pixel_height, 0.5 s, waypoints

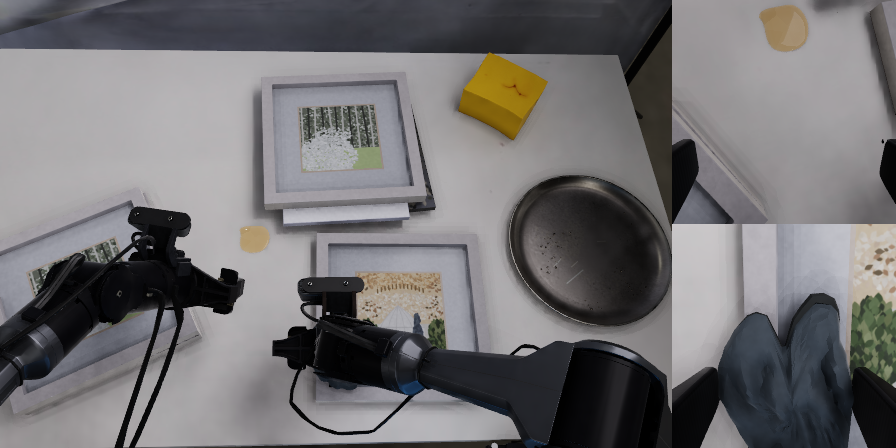R 29 816 185, -2 97 23, 100 2 1, 73. L -152 746 259, 30 88 36, 94 -22 -25, 100. Camera 860, 4 91 42, 100 -4 0

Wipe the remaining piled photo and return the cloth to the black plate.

R391349030499499500488 L202280114500500500500
